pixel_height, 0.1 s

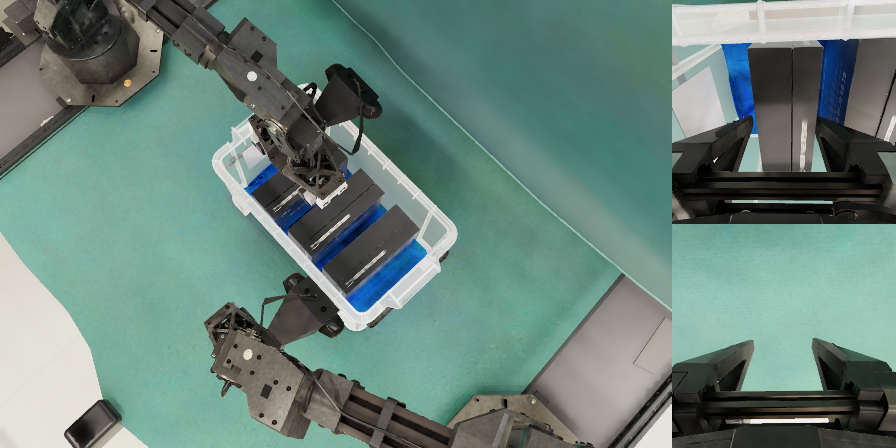R -102 812 25, -1 100 2, 66 2 -75, 56. L -53 787 286, 0 100 -1, 66 -1 -75, 56. Camera 895, 0 97 26, 100 0 0

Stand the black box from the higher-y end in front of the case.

R263360083500500500501 L300177105500500501477
